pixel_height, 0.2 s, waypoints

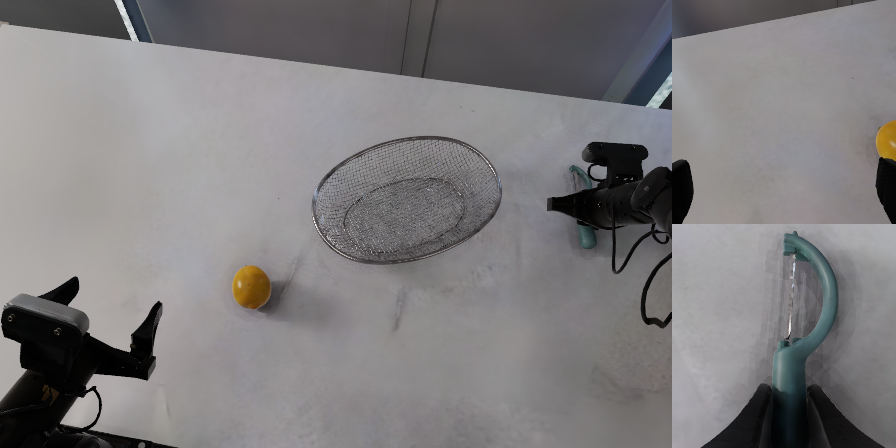R 406 706 437, 3 89 46, 100 1 -7, 19. L -269 577 227, 17 39 90, 95 16 -25, 100. Camera 732, 0 86 50, 100 0 0

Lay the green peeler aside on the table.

R603196090503501499494
